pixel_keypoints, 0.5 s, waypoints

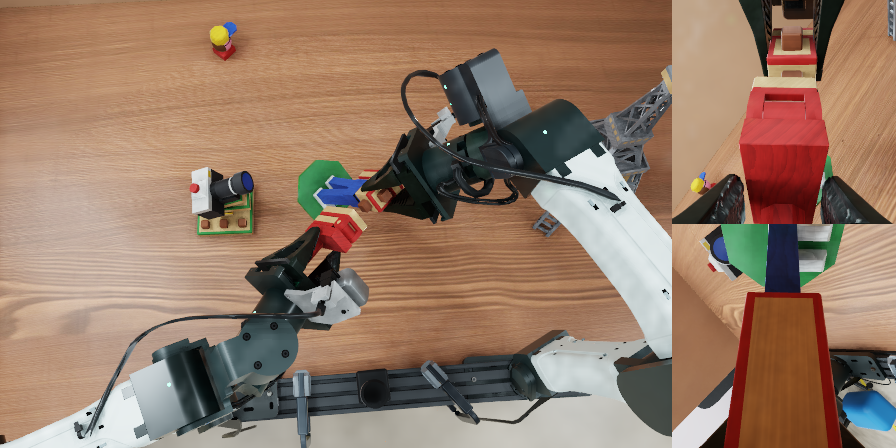R 53 -37 675, -74 27 61, 58 71 40, 31. L -17 29 654, 45 -73 52, 58 68 45, 31. Camera 883, -1 -31 -95

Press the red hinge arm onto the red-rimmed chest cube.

R620410493528444490542473483 L437653496495547490478519500
